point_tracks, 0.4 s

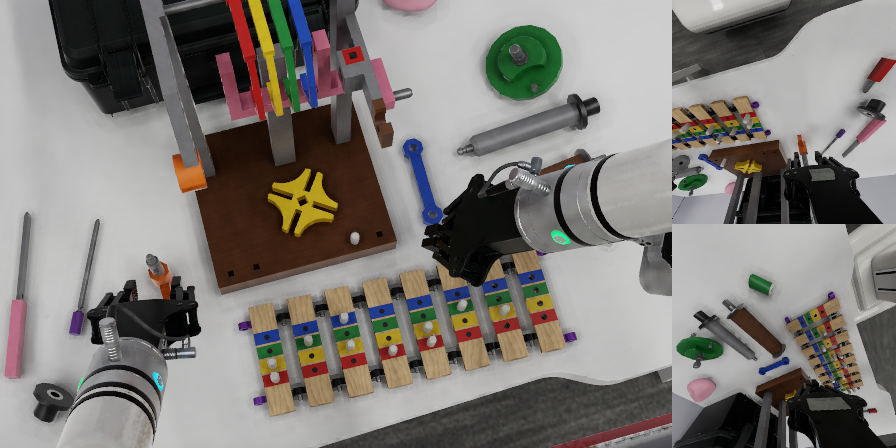R 89 13 785, -48 15 86, -25 92 -30, 7. L -160 62 794, -6 -34 94, -100 8 -3, 35. Camera 822, 0 -34 -94
0: (531.1, 217.6, 0.681)
1: (442.0, 224.6, 0.789)
2: (435.2, 253.2, 0.781)
10: (132.2, 361.2, 0.682)
11: (121.5, 297.1, 0.794)
12: (185.0, 292.0, 0.795)

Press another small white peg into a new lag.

0: (567.0, 228.1, 0.673)
1: (472.3, 237.9, 0.780)
2: (467.2, 259.5, 0.774)
10: (132.4, 361.3, 0.682)
11: (121.3, 297.1, 0.794)
12: (185.5, 292.0, 0.795)
